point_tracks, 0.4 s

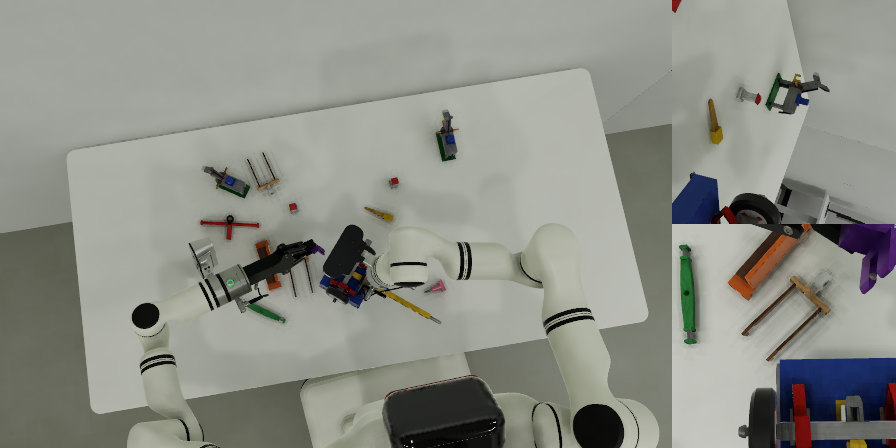R 62 116 1256, -16 18 97, 50 -83 24, 22. L -53 46 1180, 87 -40 29, 7 -48 -87, 14. Camera 1385, -1 -16 -99
0: (380.1, 275.2, 1.140)
1: (361.6, 290.1, 1.251)
2: (371.7, 272.5, 1.261)
10: (251.3, 274.6, 1.145)
11: (308.7, 244.0, 1.165)
12: (308.2, 251.9, 1.194)

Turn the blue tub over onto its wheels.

0: (385.2, 249.6, 1.102)
1: (366.6, 268.5, 1.212)
2: (372.5, 260.9, 1.219)
10: (251.8, 275.6, 1.145)
11: (309.1, 246.6, 1.171)
12: (308.7, 251.2, 1.189)
